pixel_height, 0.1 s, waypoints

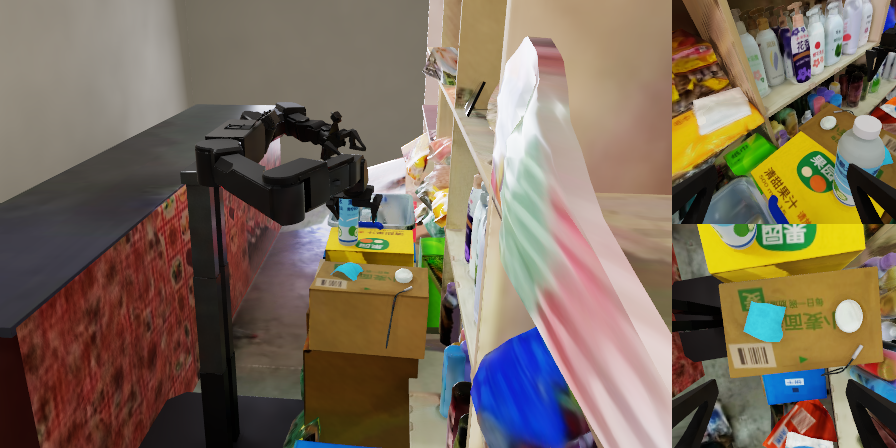R 55 571 1621, 9 95 30, 96 0 -27, 99. L 53 470 1962, 70 30 -65, -70 16 -69, 99. Camera 964, 0 34 94, 100 0 0

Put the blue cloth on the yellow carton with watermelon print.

R356221376495476497500 L348160471498508505499
